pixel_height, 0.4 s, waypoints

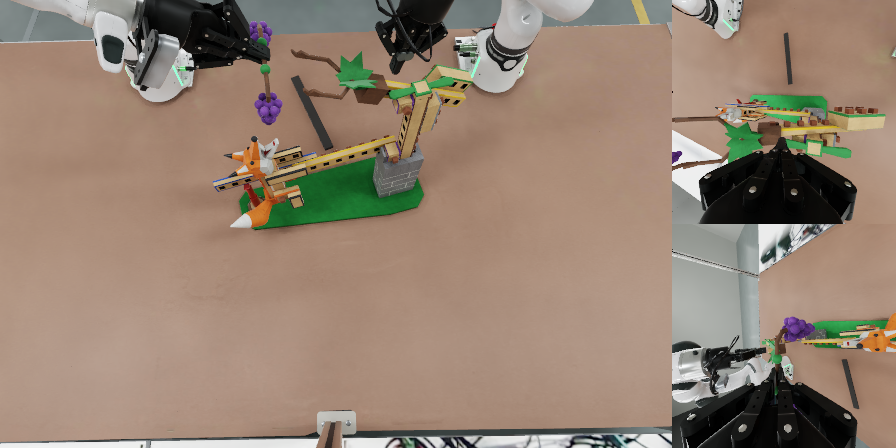R -126 484 456, 77 63 12, -62 78 -6, 7. L 96 570 509, -24 97 -7, 93 25 26, 1. Camera 1046, -2 94 34, 100 2 0

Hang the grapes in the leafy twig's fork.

R288051563500487486493 L396065475499500500499
